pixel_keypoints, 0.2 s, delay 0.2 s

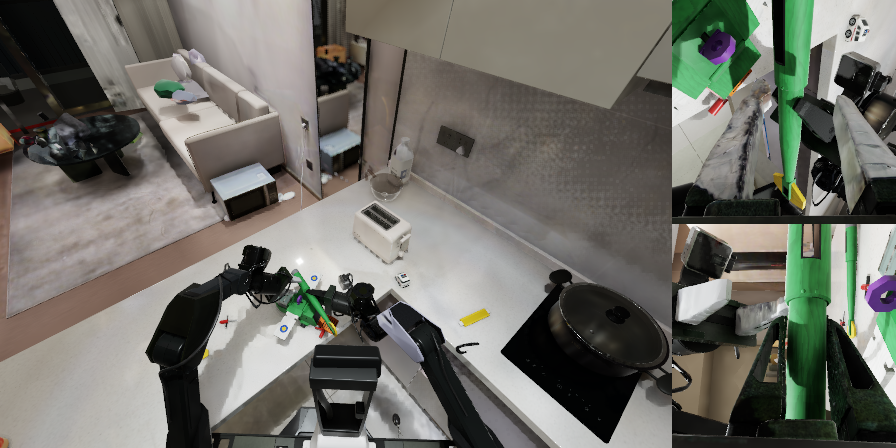R -84 230 908, -95 -21 24, 1 73 68, 21. L -132 198 890, 59 25 77, 60 -77 -21, 43. Camera 966, 0 -70 -72

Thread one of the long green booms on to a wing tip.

R510621500474603505475609495 L438588525472583525458608523
